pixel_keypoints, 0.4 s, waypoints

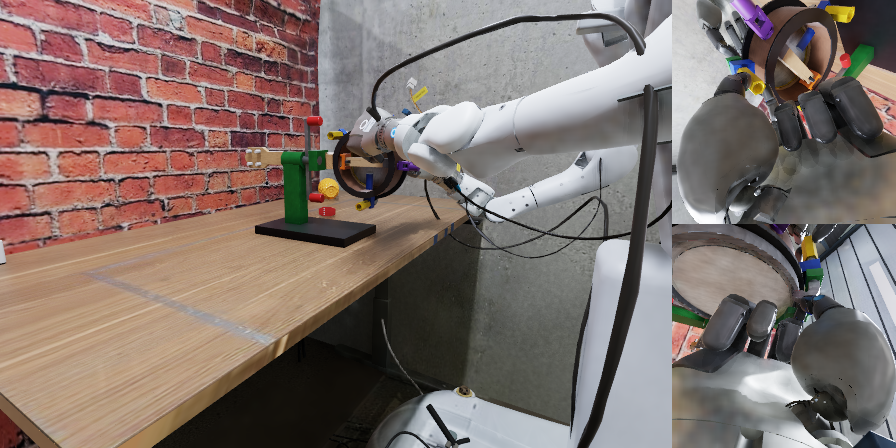R 167 -208 896, -48 -3 -87, 84 26 -48, 0, tips -52 -162 220, -56 -165 222, -30 -140 134, -6 -137 139, 10 -146 127. L 122 -183 804, 45 16 88, -88 -10 47, 16, tips -56 157 216, -55 183 217, -28 153 120, -7 157 116, 12 161 110. Camera 242, 0 -98 -22

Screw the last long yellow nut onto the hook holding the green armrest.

R584385499566368498574370498t500500500m500500500 L543344502553375502562378513t500500500i500500500m500500500r500500500
